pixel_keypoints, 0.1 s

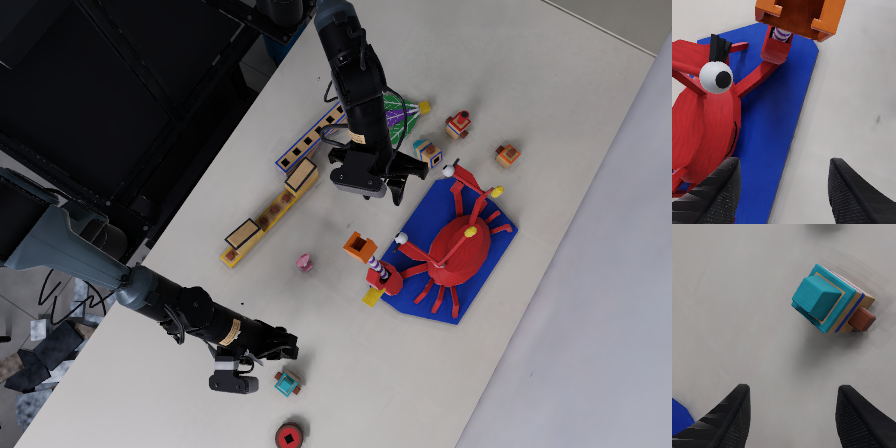R -98 226 849, 53 45 72, -83 11 55, 45. L 78 -51 813, 21 64 74, -87 -21 44, 51. Camera 964, 0 -21 -98

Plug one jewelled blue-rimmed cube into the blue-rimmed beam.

R390666503451703494419709493 L542348508531430504574434510
